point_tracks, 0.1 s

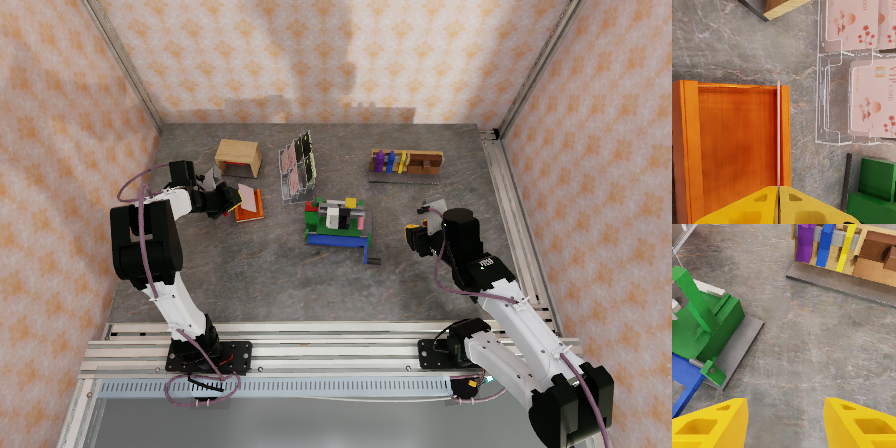R 204 6 898, -30 -38 88, 94 -30 19, 38. L -279 -70 1057, 56 -10 82, 72 -45 -54, 1. Camera 953, 1 -49 -87
0: (447.2, 247.6, 0.793)
1: (408.8, 230.0, 0.892)
2: (429.9, 223.0, 0.904)
10: (203.5, 201.6, 0.958)
11: (241.1, 198.0, 1.051)
12: (237.1, 201.5, 1.062)

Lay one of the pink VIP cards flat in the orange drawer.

0: (447.2, 247.7, 0.793)
1: (409.0, 229.9, 0.892)
2: (429.8, 223.0, 0.904)
10: (209.5, 204.9, 0.975)
11: (246.0, 202.8, 1.069)
12: (242.0, 206.0, 1.080)
